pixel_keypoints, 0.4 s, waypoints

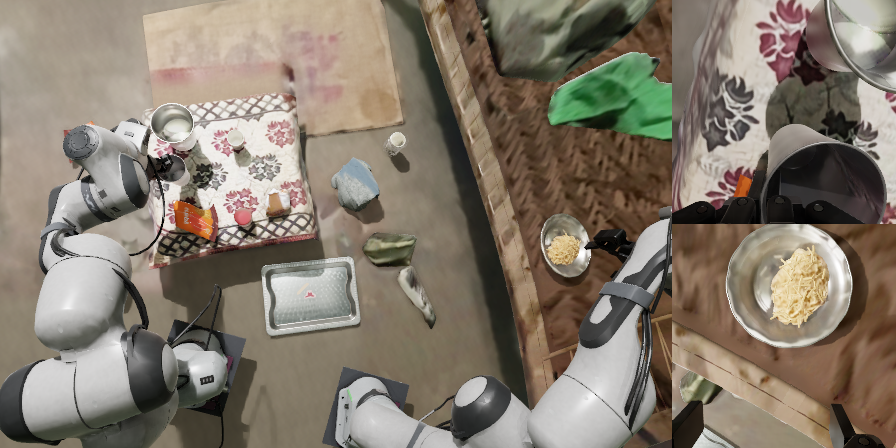R 610 83 892, -15 13 98, 66 75 0, 85. L -479 -134 1064, -2 5 100, 86 -50 4, 6. Camera 1386, 15 -13 -98

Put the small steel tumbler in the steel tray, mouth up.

R811550500746526500779581500 L303416486327427488321432488
